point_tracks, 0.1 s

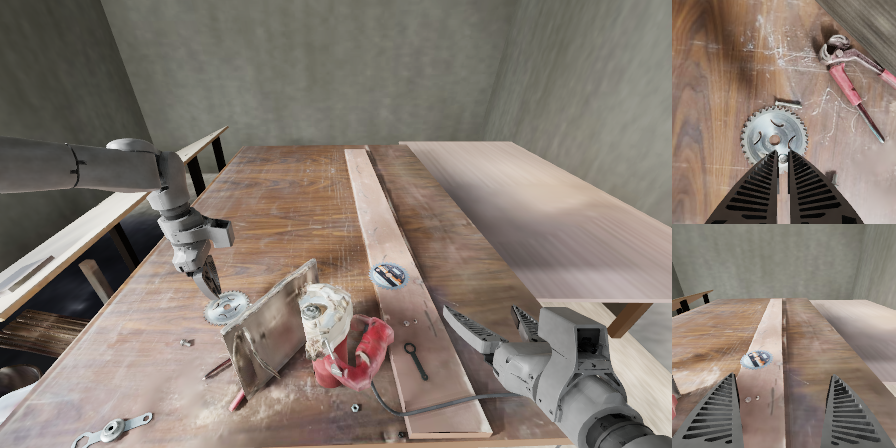R 272 164 507, -3 -20 98, 100 1 4, 119. L -313 179 702, 9 84 53, 12 52 -85, 12. Base. Camera 603, 0 -84 -54
0: (527.6, 355.1, 0.390)
1: (444.6, 311.8, 0.505)
2: (517.4, 311.8, 0.510)
10: (198.5, 257.1, 0.639)
11: (213.6, 297.8, 0.689)
12: (216.8, 288.6, 0.716)
base: (0.000, 0.000, 0.000)

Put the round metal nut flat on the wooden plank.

0: (527.7, 355.1, 0.390)
1: (444.6, 311.7, 0.505)
2: (517.4, 311.7, 0.510)
10: (198.7, 257.1, 0.639)
11: (213.9, 297.3, 0.690)
12: (216.6, 289.2, 0.714)
base: (0.009, -0.002, 0.000)
